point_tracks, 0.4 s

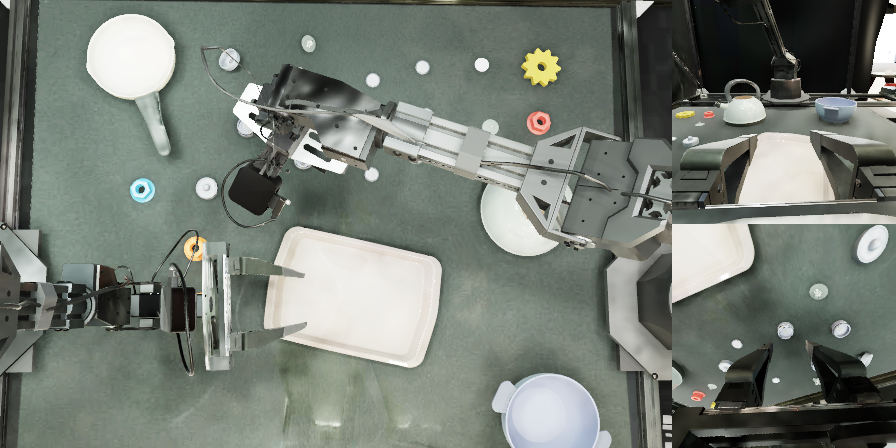R -42 -106 836, -1 11 99, -86 -51 5, 47. L -48 91 754, 100 -1 -5, 1 99 -11, 51. Camera 856, 3 -11 -99
0: (299.7, 119.9, 0.717)
1: (325.8, 157.4, 0.835)
2: (282.7, 132.3, 0.838)
10: (197.5, 300.9, 0.760)
11: (296.2, 329.9, 0.750)
12: (296.1, 270.4, 0.758)

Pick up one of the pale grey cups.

0: (298.4, 122.3, 0.709)
1: (323.1, 159.8, 0.827)
2: (279.7, 134.6, 0.829)
